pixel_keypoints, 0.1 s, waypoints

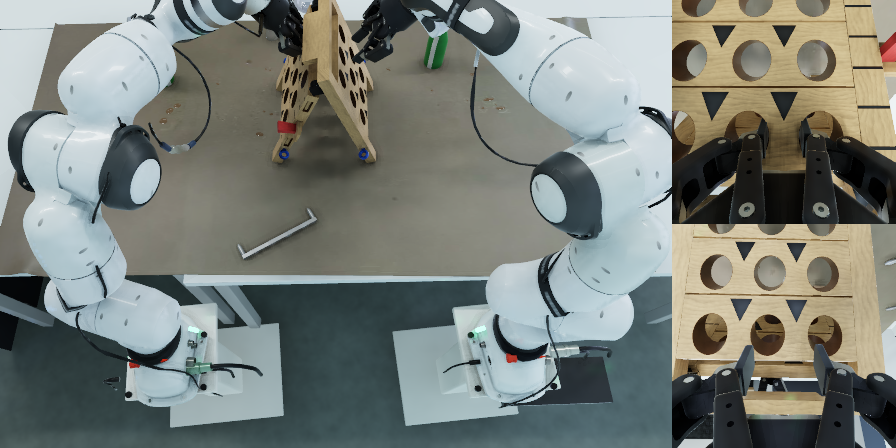R 46 -378 1091, -59 32 74, 2 92 -38, 54. L -64 -403 1158, 54 33 77, 0 -92 40, 33. Camera 1160, -2 -39 -92

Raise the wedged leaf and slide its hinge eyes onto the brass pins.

R559187500521219500522259500 L437186500471231495471241506
